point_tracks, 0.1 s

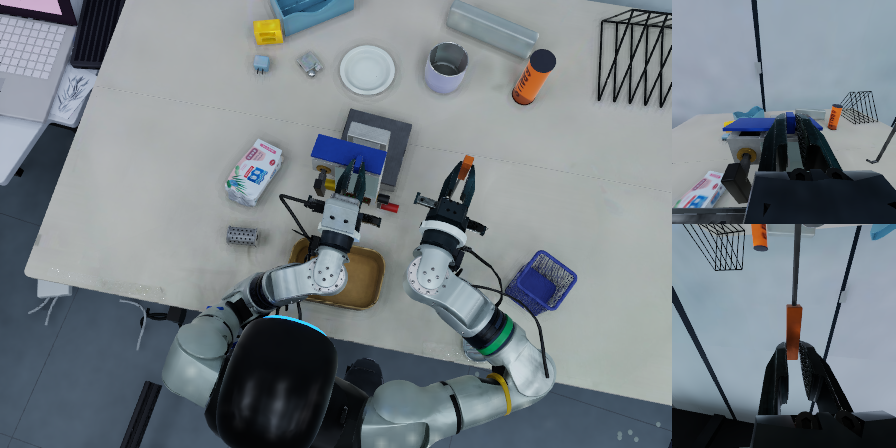R 184 -77 897, 36 -88 32, -93 -34 11, 13. L 31 -85 946, 26 -95 18, 96 25 -8, 9. Camera 1130, 0 -28 -96
0: (439.2, 244.4, 0.859)
1: (475.7, 173.7, 0.895)
2: (453.8, 166.1, 0.899)
10: (335.9, 243.8, 0.925)
11: (366.0, 170.3, 0.945)
12: (347.3, 165.6, 0.947)

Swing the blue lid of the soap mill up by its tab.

0: (439.1, 244.4, 0.859)
1: (471.3, 172.2, 0.896)
2: (458.0, 167.5, 0.898)
10: (336.7, 226.1, 0.896)
11: (365.6, 154.7, 0.933)
12: (351.0, 151.0, 0.935)
